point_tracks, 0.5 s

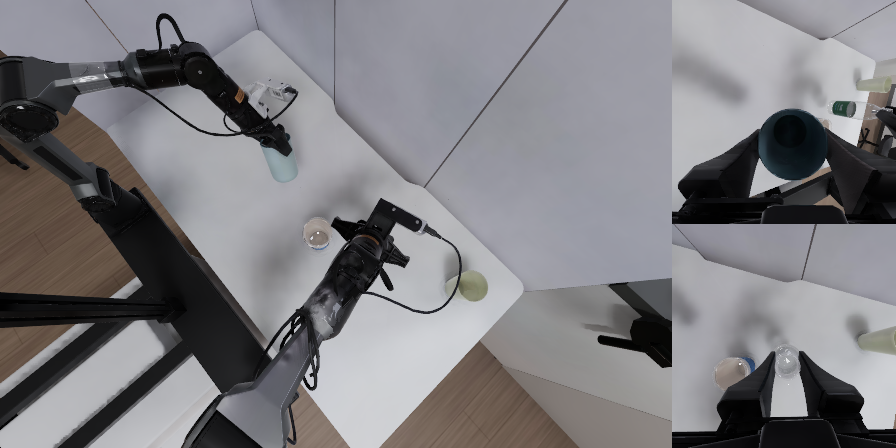R 84 20 654, 24 -19 95, 86 49 -12, 28. L -137 -183 697, 46 41 79, 67 43 -61, 70. Camera 832, 0 -27 -96
0: (366.5, 247.6, 0.540)
1: (364.8, 227.7, 0.657)
2: (384.3, 238.8, 0.652)
10: (240.1, 107.9, 0.602)
11: (288.0, 150.4, 0.669)
12: (266.5, 139.9, 0.724)

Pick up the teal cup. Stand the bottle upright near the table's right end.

0: (385.1, 282.9, 0.512)
1: (394.1, 261.4, 0.624)
2: (401.3, 268.3, 0.621)
10: (234.8, 101.7, 0.586)
11: (282.5, 144.6, 0.647)
12: (269.7, 145.5, 0.682)
